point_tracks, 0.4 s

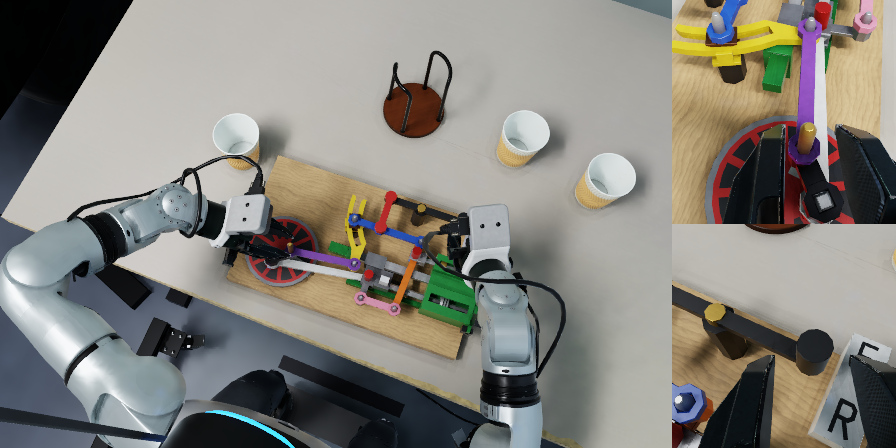R 186 4 897, -10 -58 81, 99 -11 4, 34. L -73 29 887, 82 30 49, -14 93 -34, 24. Camera 944, 0 -33 -94
0: (490.9, 281.6, 0.800)
1: (447.2, 229.2, 0.896)
2: (484.1, 225.0, 0.898)
10: (206.8, 218.9, 0.828)
11: (282.2, 259.2, 0.879)
12: (287.2, 229.8, 0.894)

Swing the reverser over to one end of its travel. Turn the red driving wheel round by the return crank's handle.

0: (489.1, 276.3, 0.809)
1: (446.4, 225.1, 0.906)
2: (483.1, 220.8, 0.908)
10: (213.7, 220.8, 0.833)
11: (287.8, 261.1, 0.886)
12: (292.8, 231.0, 0.901)
